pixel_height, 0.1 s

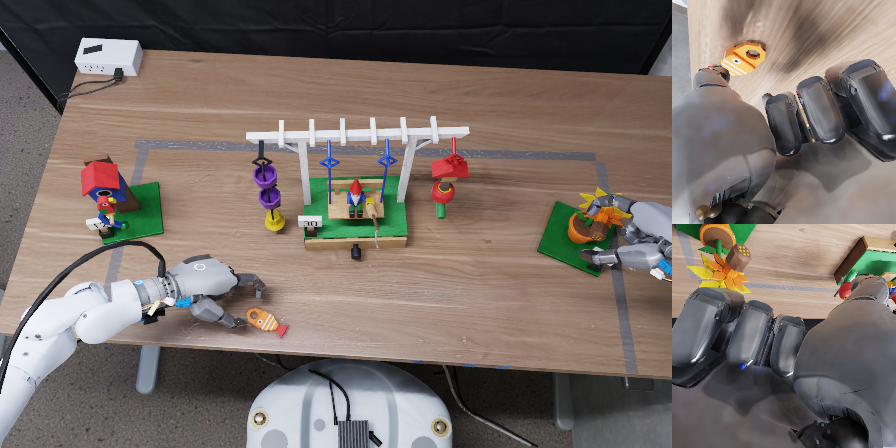R 410 855 391, -51 85 15, -35 -5 -94, 66, tips -54 -127 238, -52 -204 238, -20 -146 137, 1 -146 132, 19 -154 122. L -167 1081 344, 44 87 -22, 46 -1 89, 47, tips -39 142 234, -37 198 235, -8 146 136, 12 148 130, 31 153 121. Camera 1133, 0 90 43, 100 0 0

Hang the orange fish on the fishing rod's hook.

R593236278500500500501t500500500i500500500 L248308049500499501502t500501500i500499500m500500500r500500500
